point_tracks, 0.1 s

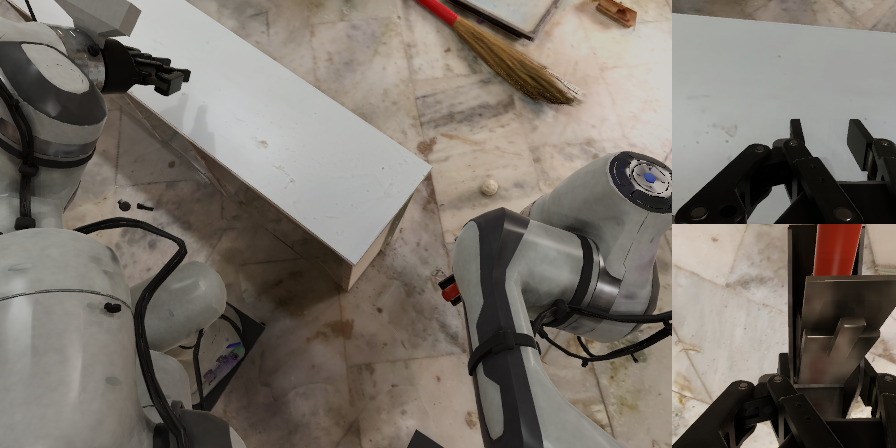R 270 71 667, -2 33 94, -51 -82 27, 48. L -276 -262 657, 35 -32 88, 85 50 -15, 38. Camera 1035, 0 -32 -95
0: (525.5, 246.0, 0.554)
1: (504.3, 282.0, 0.658)
2: (479.9, 248.7, 0.677)
10: (113.4, 66.9, 0.551)
11: (187.3, 77.4, 0.652)
12: (160.4, 62.3, 0.661)

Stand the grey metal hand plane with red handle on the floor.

0: (508.6, 269.2, 0.634)
1: (487.0, 288.6, 0.743)
2: (478.3, 276.1, 0.751)
10: (108.3, 60.2, 0.537)
11: (194.9, 78.1, 0.634)
12: (148.3, 52.3, 0.651)
